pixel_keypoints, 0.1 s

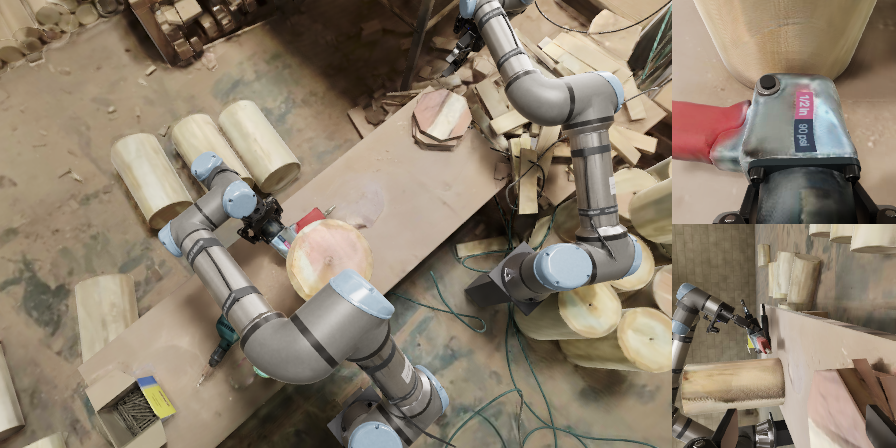R 349 -494 1277, -71 70 2, 15 12 98, 87. L -182 27 1171, 40 53 74, -63 75 -20, 64. Camera 1224, 0 -27 -96

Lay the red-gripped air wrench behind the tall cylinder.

R635230500610255496607283503 L409493504430535505439514501
